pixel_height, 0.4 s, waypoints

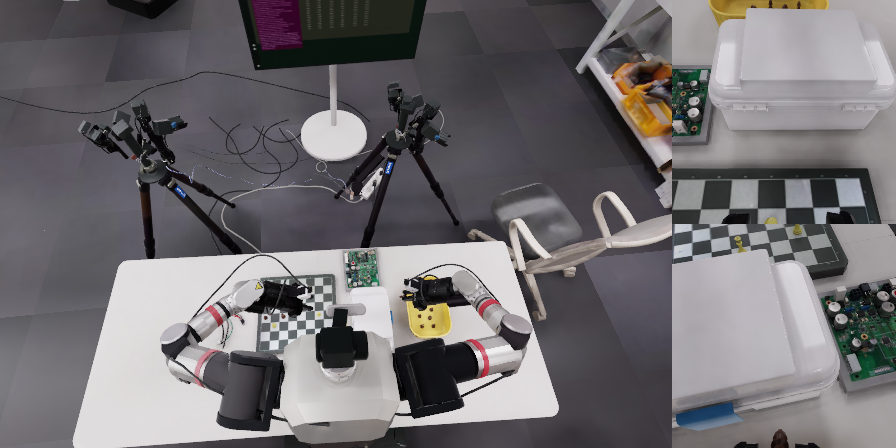R 260 1316 409, -73 67 9, 16 4 99, 14. L -106 1275 371, 80 61 0, 5 -7 -100, 30. Camera 1497, -1 88 48, 100 1 0

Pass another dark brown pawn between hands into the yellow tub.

R418291113492505444486 L291305195498494555499
